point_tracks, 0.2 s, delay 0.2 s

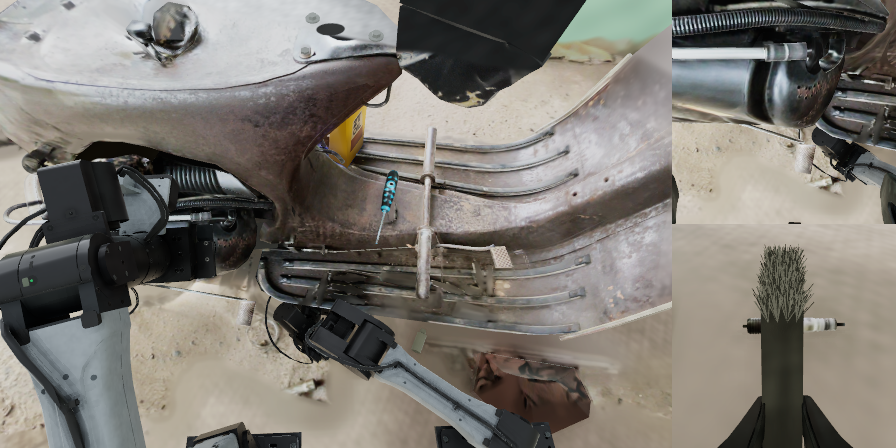R -52 164 1090, 13 -65 75, 99 8 -10, 18. L -229 36 548, -3 -3 100, 100 -6 2, 98. Camera 1068, -1 -48 -88
0: (309.9, 317.0, 1.001)
1: (311.1, 281.1, 1.092)
2: (324.2, 282.4, 1.088)
10: (133.1, 259.9, 0.429)
11: (216.9, 246.8, 0.550)
12: (133.5, 252.2, 0.547)

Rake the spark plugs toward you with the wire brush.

0: (309.7, 315.3, 0.999)
1: (315.0, 281.2, 1.093)
2: (321.9, 282.2, 1.091)
10: (133.0, 259.9, 0.428)
11: (216.9, 246.7, 0.550)
12: (133.4, 252.0, 0.547)
